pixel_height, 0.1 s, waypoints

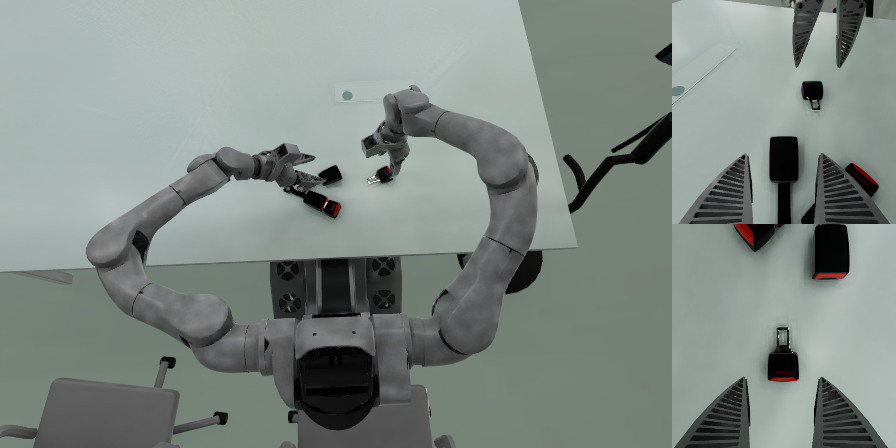R 150 1187 563, 0 100 1, -39 0 92, 75. L -77 1180 542, 65 71 28, 40 0 -92, 75. Camera 1284, -1 96 29, 100 1 0

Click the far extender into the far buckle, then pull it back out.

R387164098500500500501 L316170103499500500502
